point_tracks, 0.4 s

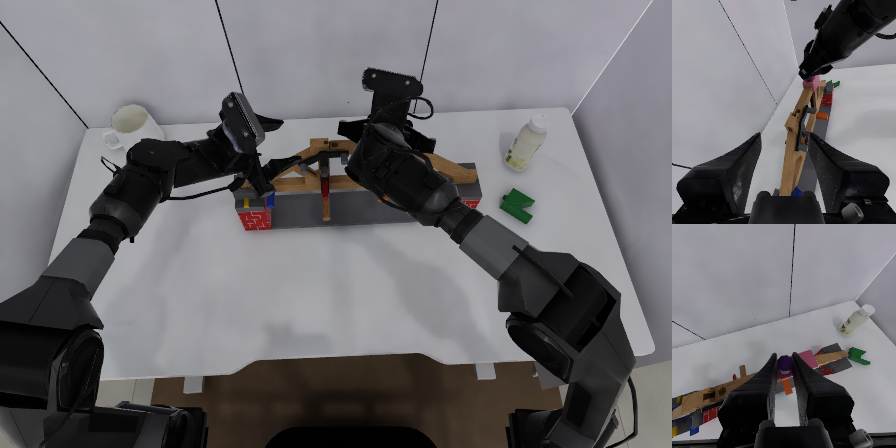R 88 -156 699, 19 -36 91, 97 22 -11, 17. L -83 -129 685, 71 -29 64, 45 89 -10, 59. Camera 834, -2 -44 -90
0: (383.9, 142.2, 0.589)
1: (378.8, 126.1, 0.701)
2: (401.2, 130.5, 0.697)
10: (217.0, 157.1, 0.608)
11: (294.6, 164.7, 0.681)
12: (273.1, 121.7, 0.689)

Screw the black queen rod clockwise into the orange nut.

0: (383.8, 142.4, 0.589)
1: (373.9, 125.0, 0.702)
2: (406.6, 131.7, 0.696)
10: (216.9, 157.2, 0.608)
11: (294.7, 164.9, 0.681)
12: (273.0, 121.5, 0.688)
